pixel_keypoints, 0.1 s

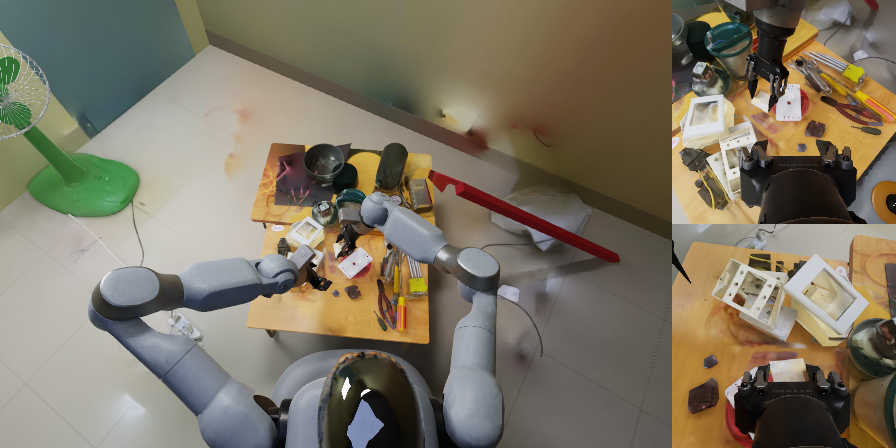R 7 90 1425, -39 47 79, -6 -87 48, 56. L -41 160 1267, 38 12 92, 67 65 -36, 75. Camera 1352, -1 -48 -88

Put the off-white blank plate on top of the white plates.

R521521487506549496506535483 L471574500
